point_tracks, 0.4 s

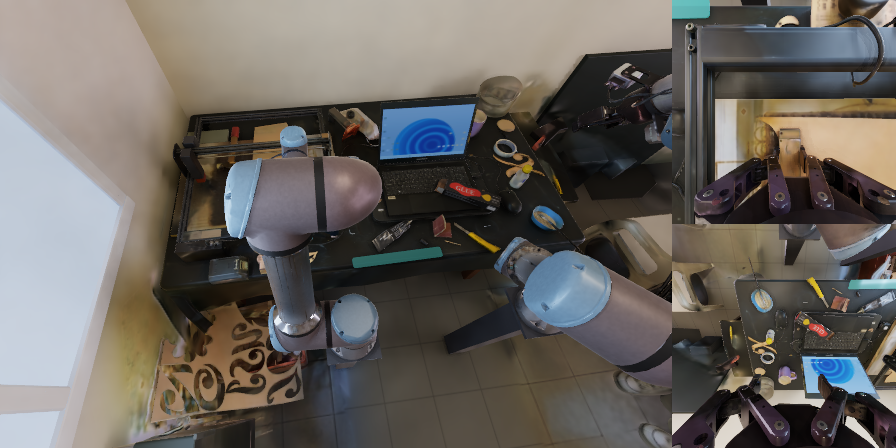R 664 -256 774, -7 3 100, -99 8 -8, 88. L -125 -97 1112, -1 50 87, -99 10 -6, 33. Camera 952, 1 -50 -87
0: (639.0, 107.3, 0.655)
1: (607.7, 125.7, 0.779)
2: (569.7, 127.9, 0.770)
10: (299.8, 178.2, 1.008)
11: (295.9, 199.0, 1.111)
12: (310.0, 197.7, 1.114)

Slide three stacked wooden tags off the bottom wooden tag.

10: (294.5, 177.2, 1.000)
11: (295.6, 197.8, 1.104)
12: (300.9, 197.3, 1.105)
